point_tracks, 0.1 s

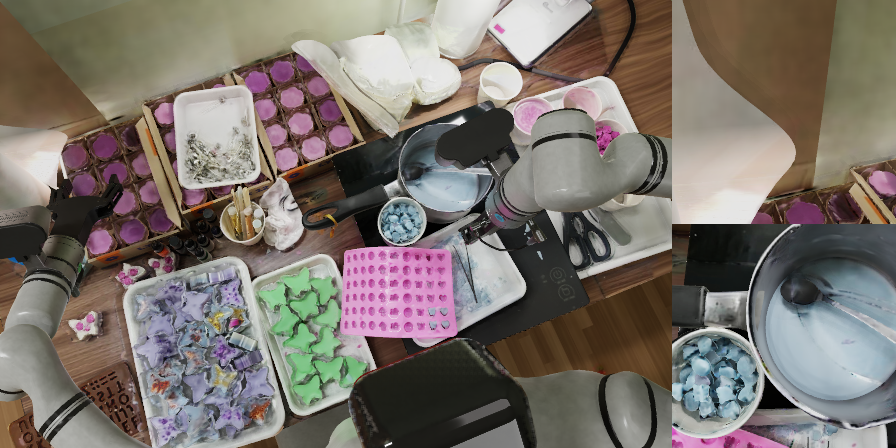R 213 12 874, 0 23 97, 90 -43 10, 24. L -375 -58 911, -6 -66 75, 100 -9 0, 66. Camera 1008, 0 -24 -97
0: (503.8, 211.3, 0.757)
1: (468.2, 238.6, 0.872)
2: (494.6, 225.5, 0.876)
10: (67.9, 239.3, 0.821)
11: (117.8, 183.5, 0.911)
12: (62.1, 188.6, 0.911)

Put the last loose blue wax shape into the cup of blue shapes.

0: (492.1, 212.4, 0.791)
1: (459.0, 238.9, 0.906)
2: (484.7, 226.4, 0.910)
10: (67.9, 239.3, 0.821)
11: (117.8, 183.5, 0.911)
12: (62.0, 188.6, 0.911)
